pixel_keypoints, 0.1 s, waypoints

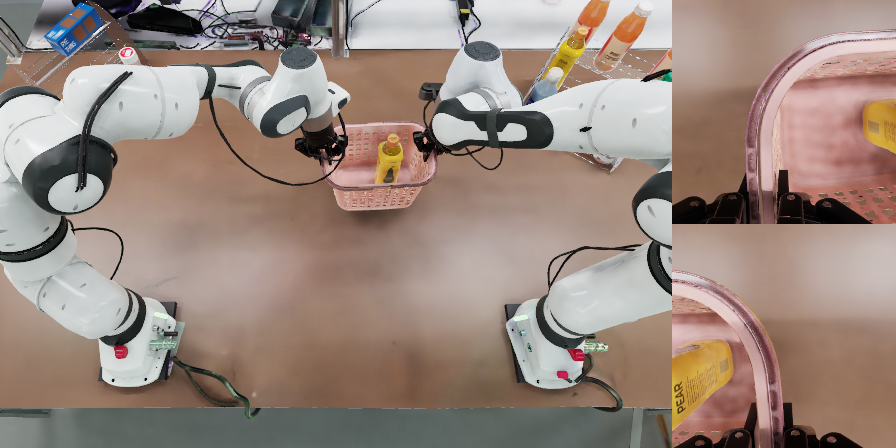R 247 -178 1141, -10 44 89, 99 1 11, 17. L -27 -168 1133, 12 42 90, 99 -5 -11, 19. Camera 1164, -1 -42 -91

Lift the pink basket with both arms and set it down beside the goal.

R609367522590407522598407520 L486376528497414527489415525
